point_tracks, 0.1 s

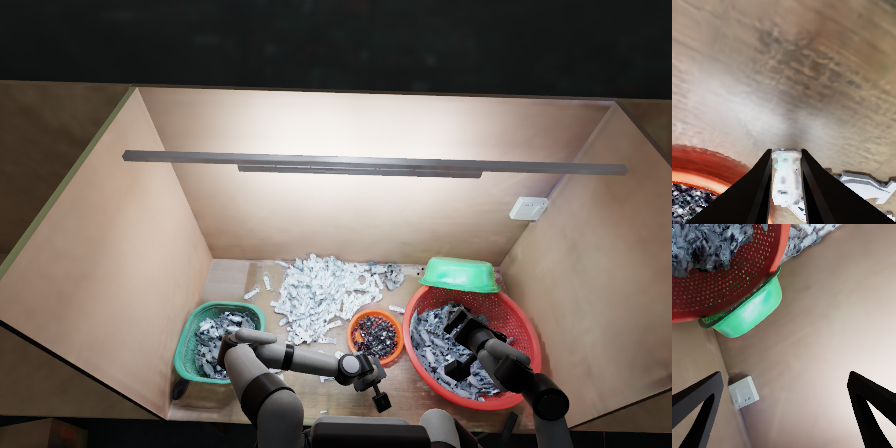R 315 238 869, -2 -19 98, -84 -53 -11, 89. L 90 500 1128, -3 63 78, -90 31 -29, 20. Camera 1234, 2 -63 -77
0: (486.7, 347.6, 0.751)
1: (483.1, 332.7, 0.875)
2: (447.4, 310.5, 0.863)
10: (368.2, 370.0, 1.035)
11: (358.8, 384.7, 1.123)
12: (369.9, 379.1, 1.134)

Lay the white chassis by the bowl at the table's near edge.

10: (374.3, 379.5, 1.021)
11: (367.9, 392.7, 1.110)
12: (372.9, 388.9, 1.118)
